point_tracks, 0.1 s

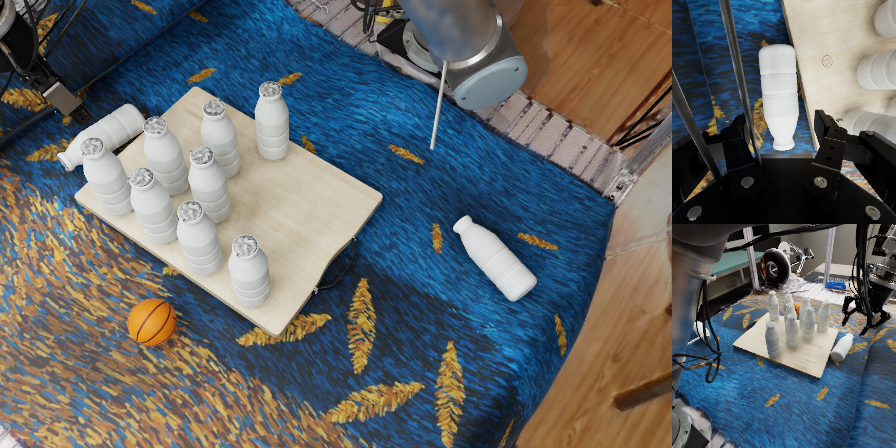R -381 -170 833, 25 44 86, 67 57 -48, 61. Camera 765, 6 -50 -87
0: (11.8, 48.6, 0.729)
1: (60.8, 93.8, 0.853)
2: (85.7, 120.2, 0.814)

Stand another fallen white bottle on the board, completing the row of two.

0: (16.2, 57.6, 0.741)
1: (60.7, 101.1, 0.864)
2: (89.1, 125.9, 0.827)
